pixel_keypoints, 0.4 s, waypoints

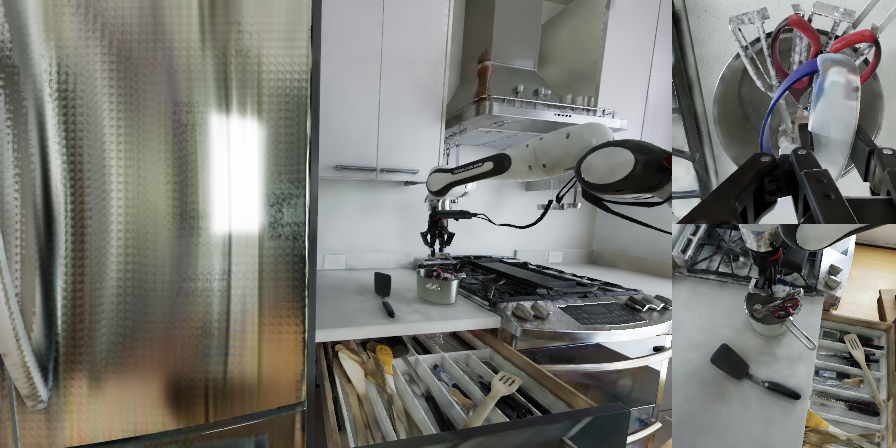R 408 121 915, -2 100 5, -100 -1 -9, 30. Camera 380, 3 -100 -9

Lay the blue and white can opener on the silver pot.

R598510524601553508596553511
